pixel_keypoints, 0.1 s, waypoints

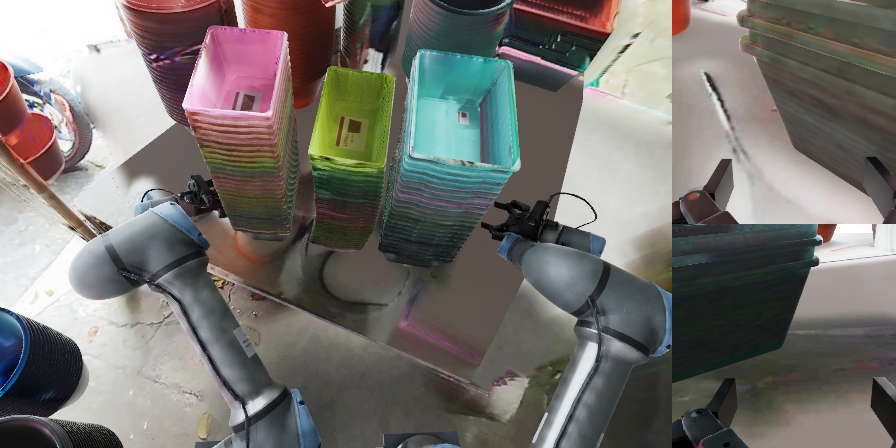R 479 -32 1281, -75 -33 57, 60 -70 39, 88. L -321 -101 1336, 72 -26 64, 59 71 -38, 87. Camera 1188, 2 -47 -88

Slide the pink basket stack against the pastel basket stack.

R689504500643503500658468500 L372463497415470495397434498
